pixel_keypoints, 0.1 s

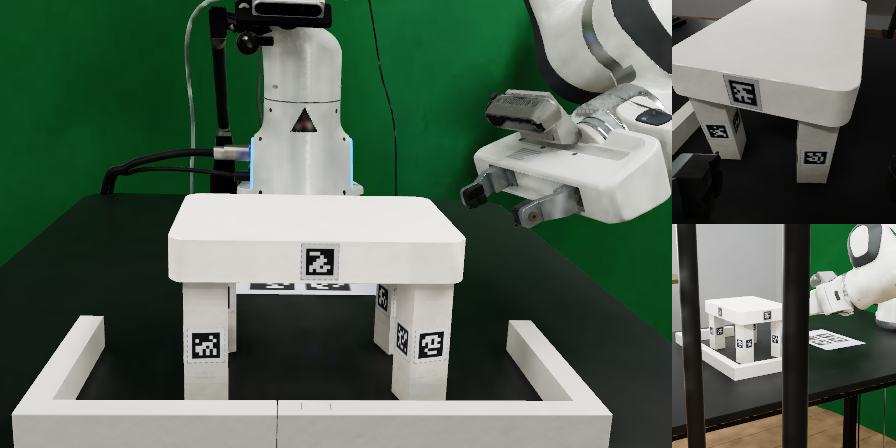R 144 -18 695, -86 44 -25, -37 -21 90, 69. Camera 276, 3 -97 -24

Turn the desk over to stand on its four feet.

R765278493696403505637379509
